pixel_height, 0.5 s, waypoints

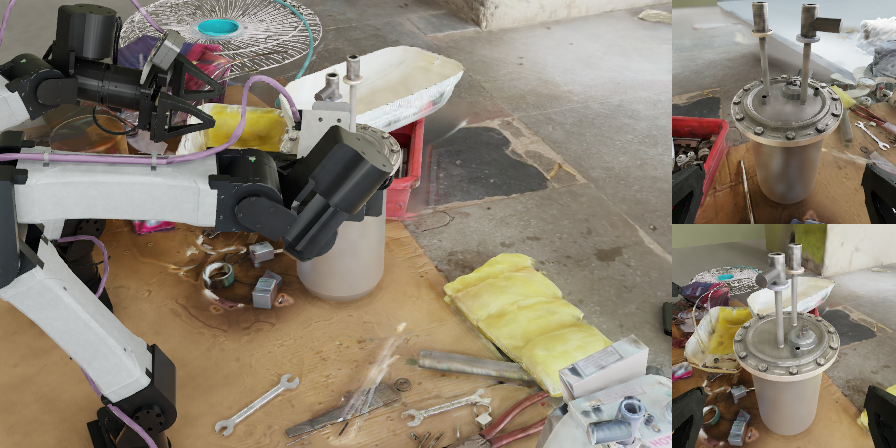R -13 534 879, 8 19 98, 100 2 -9, 89. L -176 552 1069, 98 21 -3, -3 1 -100, 89. Camera 859, 0 58 82, 100 0 0

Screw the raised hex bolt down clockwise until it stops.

done
